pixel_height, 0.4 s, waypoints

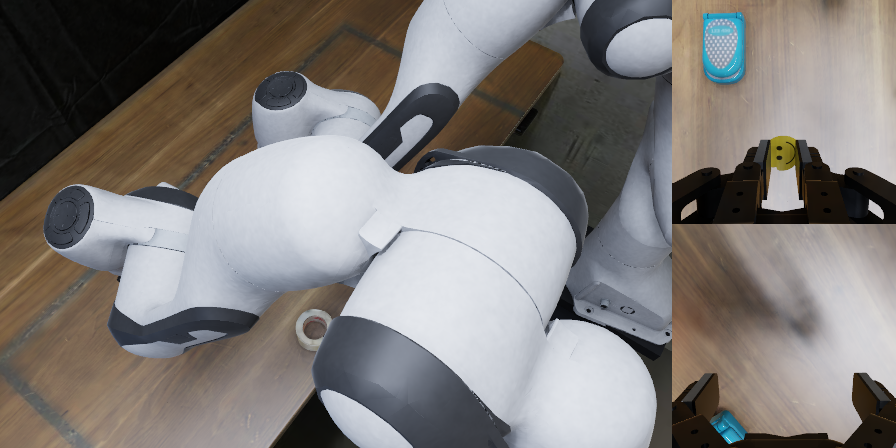R -77 898 554, -1 100 2, 34 2 -94, 85. L -220 830 417, 19 94 29, 80 2 -59, 16. Camera 986, 0 86 52, 100 0 0

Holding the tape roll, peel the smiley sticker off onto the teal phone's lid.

R277158083497556499499 L218219097471496518484
